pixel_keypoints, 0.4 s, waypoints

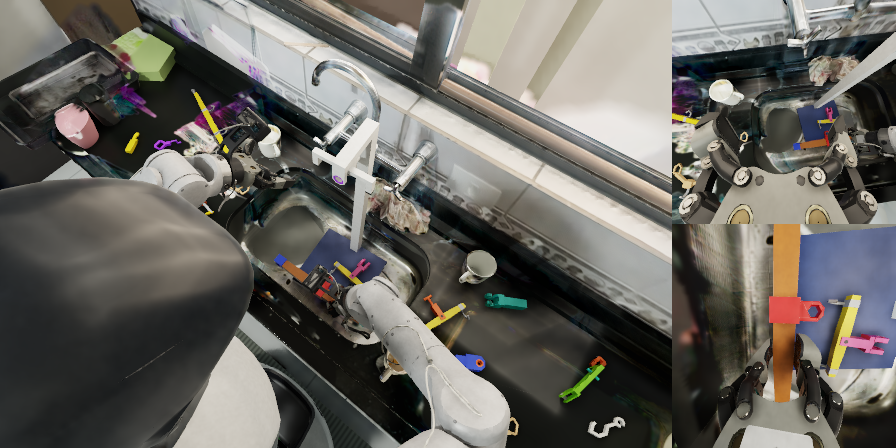R -6 210 1044, -38 15 91, 59 -71 37, 30. L -138 -135 854, 59 -25 77, 70 64 -33, 121. Camera 931, 0 -45 -89

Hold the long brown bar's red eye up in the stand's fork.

R516613483495614490500606479
